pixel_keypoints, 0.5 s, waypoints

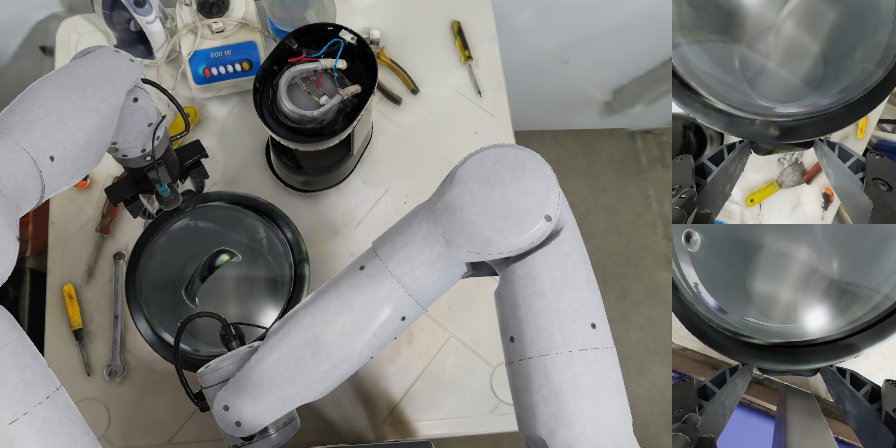R -111 198 937, -9 10 99, 91 -40 12, 68. L -233 -31 1008, 12 46 88, -85 50 -15, 65. Camera 1150, 0 -29 -96

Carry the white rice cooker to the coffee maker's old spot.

R433729502417725504449700499 L315404499332483502357458497
